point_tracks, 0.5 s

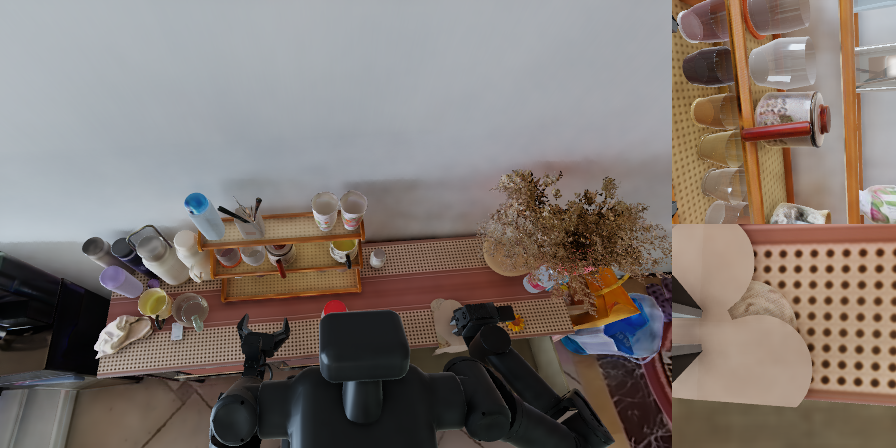R 405 346 1210, -2 44 90, 12 89 -44, 20. L -203 267 1072, 8 -73 68, 100 10 -1, 107. Camera 1490, 1 -44 -90
0: (469.1, 319.7, 1.102)
1: (454.9, 320.9, 1.219)
2: (458.0, 333.0, 1.201)
10: (258.7, 352.7, 0.990)
11: (288.9, 315.7, 1.071)
12: (246.7, 311.5, 1.073)

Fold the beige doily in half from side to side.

0: (466.6, 315.9, 1.120)
1: (453.1, 317.7, 1.236)
2: (456.3, 329.5, 1.218)
